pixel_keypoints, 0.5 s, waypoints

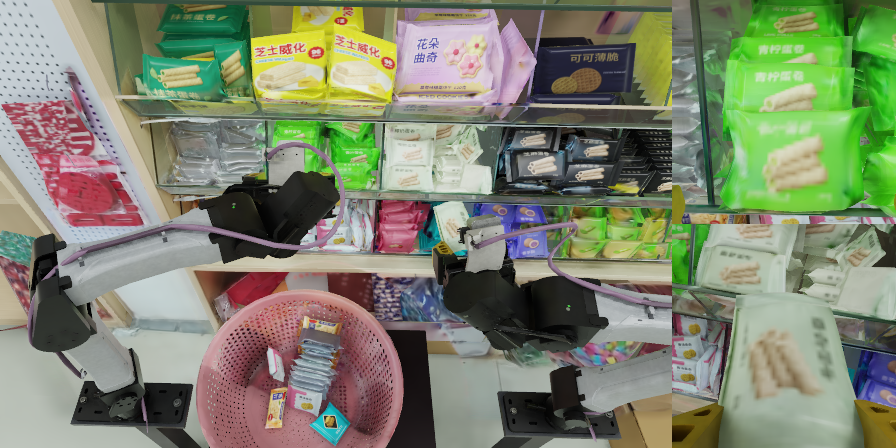R 202 33 786, -14 -60 78, 98 -19 4, 51. L -76 -77 839, 1 -55 83, 100 0 -2, 94. Camera 954, 0 -59 -81

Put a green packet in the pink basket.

R597696533553654553589632556 L455477535496427531429425533
